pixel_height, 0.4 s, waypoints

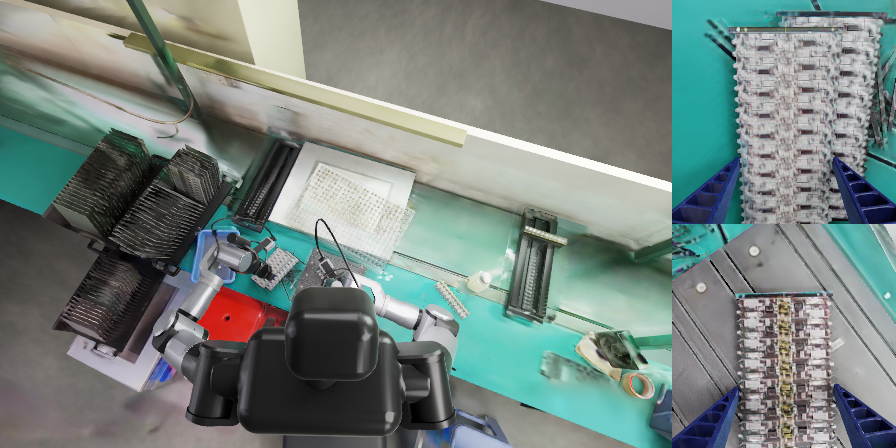R -22 1304 293, -24 90 36, 82 -1 57, 75. L -279 1308 343, 27 96 12, 77 -14 -62, 74. Camera 1330, -1 93 38, 100 1 0

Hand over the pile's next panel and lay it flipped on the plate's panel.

R334282027500500500512 L268270022500500500459
